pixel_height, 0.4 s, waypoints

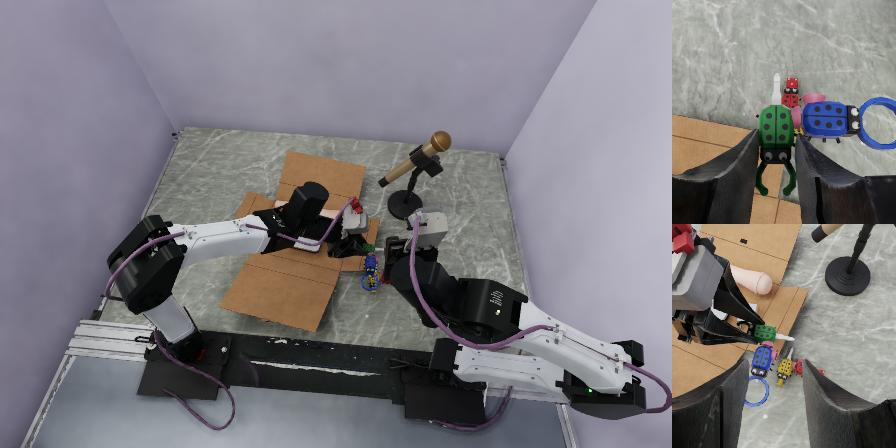R 135 630 332, -17 35 92, 99 3 17, 40. L 83 762 407, 93 38 -4, -5 2 -100, 26. Camera 924, 2 85 53, 100 -2 0

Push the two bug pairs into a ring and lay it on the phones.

R392254248496521495499 L350252144497529504474
